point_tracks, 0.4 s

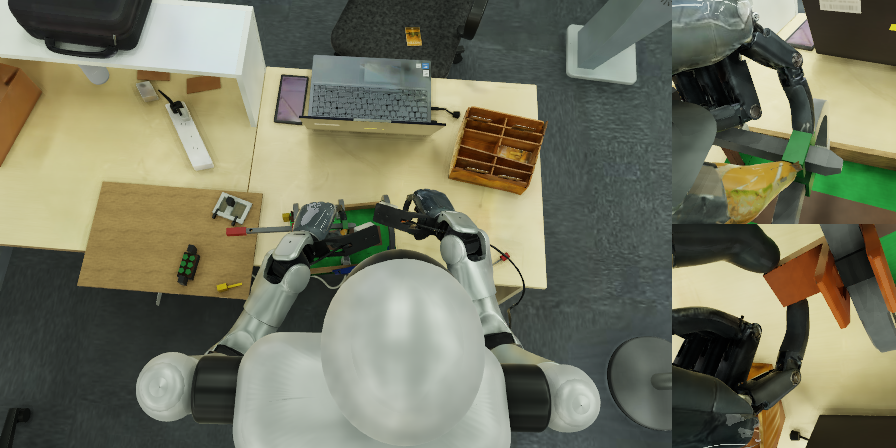R 170 -12 1260, -35 33 87, -7 -94 33, 21, tips 28 113 123, 18 141 135, 2 107 74, -19 110 78, -39 109 74. L 21 4 1221, 44 24 87, 10 94 -31, 20, tips 55 -115 112, 57 -142 128, 28 -105 67, 7 -114 72, -12 -119 68. Camera 1323, 0 -33 -94
0: (432.3, 200.6, 1.155)
1: (407.6, 227.1, 1.253)
2: (405.6, 211.2, 1.267)
3: (0.028, 0.113, 0.123)
4: (0.018, 0.141, 0.135)
5: (0.002, 0.107, 0.074)
6: (-0.019, 0.110, 0.078)
7: (-0.039, 0.109, 0.074)
10: (321.2, 212.2, 1.117)
11: (346.0, 233.7, 1.214)
12: (344.2, 217.5, 1.227)
13: (0.055, -0.115, 0.112)
14: (0.057, -0.142, 0.128)
15: (0.028, -0.105, 0.067)
16: (0.007, -0.114, 0.072)
17: (-0.012, -0.119, 0.068)

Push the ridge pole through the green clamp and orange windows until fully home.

0: (432.3, 200.6, 1.155)
1: (407.1, 223.1, 1.257)
2: (406.1, 215.3, 1.263)
10: (321.5, 212.3, 1.116)
11: (346.0, 229.9, 1.216)
12: (345.1, 221.8, 1.223)
